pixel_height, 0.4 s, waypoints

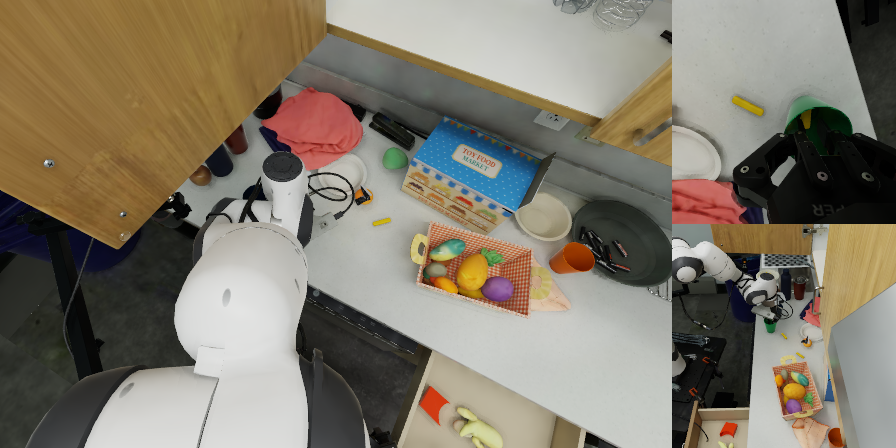R -122 802 334, -8 100 6, -84 -4 -54, 25. Camera 1053, 0 92 40, 100 0 0

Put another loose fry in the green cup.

R292219314500492499499
